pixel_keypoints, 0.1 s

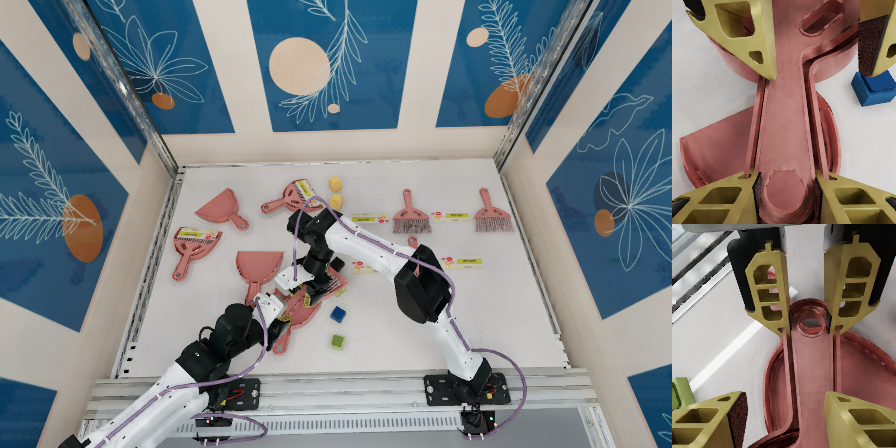R -89 187 914, -38 84 39, -72 -53 44, 39. L -136 231 927, 57 -21 79, 73 56 -38, 23. Camera 974, -1 -55 -84

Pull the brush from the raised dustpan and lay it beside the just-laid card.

R479554512468621511451595512 L411665499450638505444630495
